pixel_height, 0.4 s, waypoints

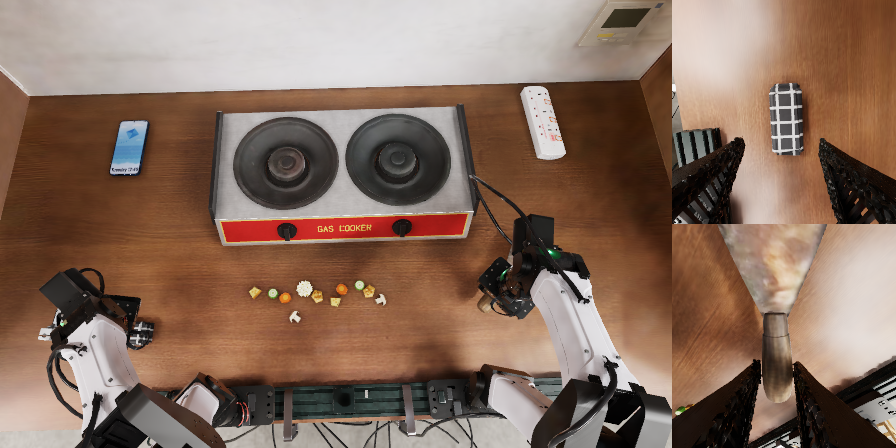R 316 834 171, 4 100 4, 69 0 -73, 30. L -430 824 93, -36 93 2, 7 1 100, 79. Camera 899, -1 93 36, 100 1 0

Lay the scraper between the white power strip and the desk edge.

R567286068502432497470 L117334075500500500501
